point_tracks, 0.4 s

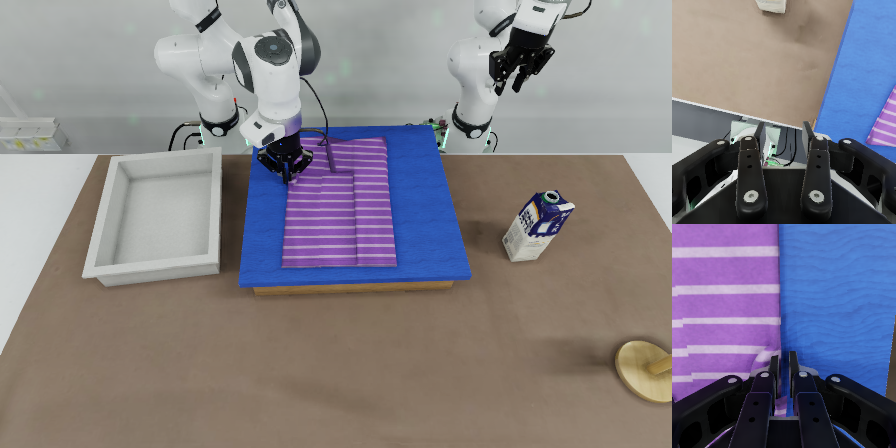R -120 -115 1019, -2 59 80, -100 -4 1, 12. L 383 -303 913, -1 58 81, -97 20 -16, 42. Camera 882, 1 -58 -81
0: (283.6, 141.3, 0.922)
1: (294.1, 178.0, 1.019)
2: (281.4, 177.5, 1.019)
10: (529.1, 36.6, 0.815)
11: (495.2, 90.0, 0.908)
12: (520.1, 85.9, 0.918)

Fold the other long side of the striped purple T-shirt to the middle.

0: (285.2, 144.3, 0.925)
1: (293.4, 180.1, 1.023)
2: (285.4, 179.8, 1.023)
